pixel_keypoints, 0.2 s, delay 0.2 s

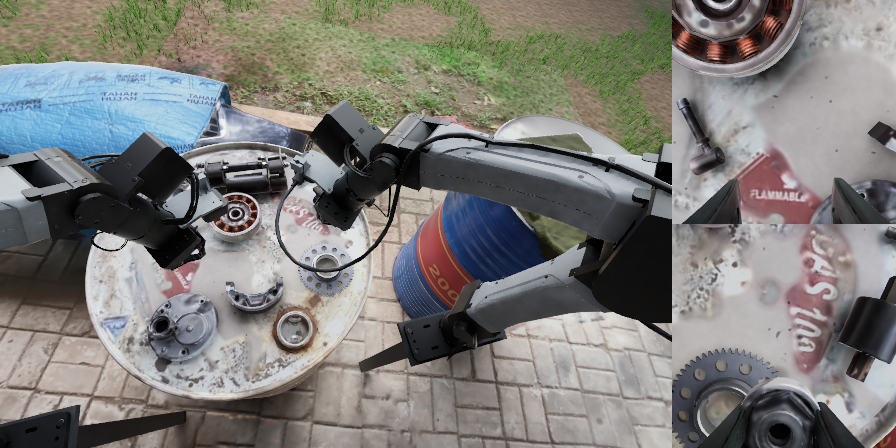R -17 -21 577, -41 29 86, 48 -74 47, 30. L -255 36 542, 7 30 95, 71 66 -26, 44. Camera 613, 12 -48 -87

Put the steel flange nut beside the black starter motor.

R508384551475436549480425524 L320500475372562468353515482
